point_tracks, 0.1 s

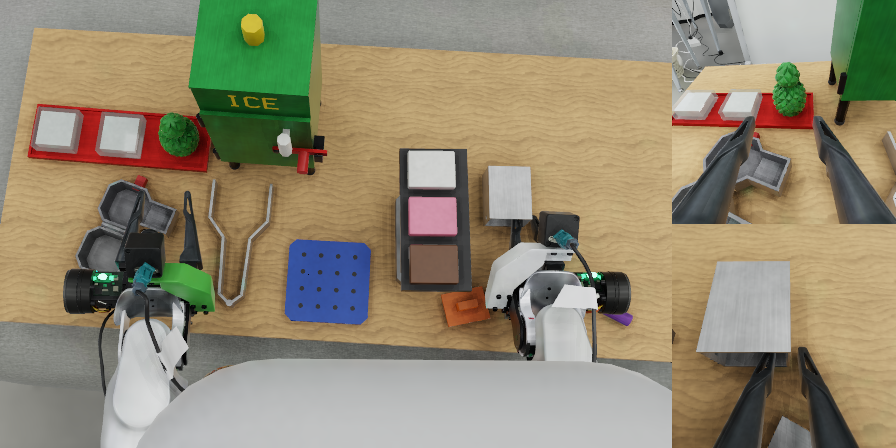R 201 0 777, 2 -70 72, 100 3 0, 16. L -167 -20 720, -2 -91 41, 100 2 10, 41. Camera 811, 0 -24 -97
0: (548.8, 313.4, 0.691)
1: (510.4, 223.3, 0.777)
2: (545.1, 224.2, 0.777)
10: (155.0, 323.2, 0.670)
11: (196.3, 204.4, 0.722)
12: (132.2, 203.2, 0.717)

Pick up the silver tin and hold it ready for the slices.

0: (549.6, 306.7, 0.693)
1: (518.9, 217.8, 0.779)
2: (538.0, 218.2, 0.778)
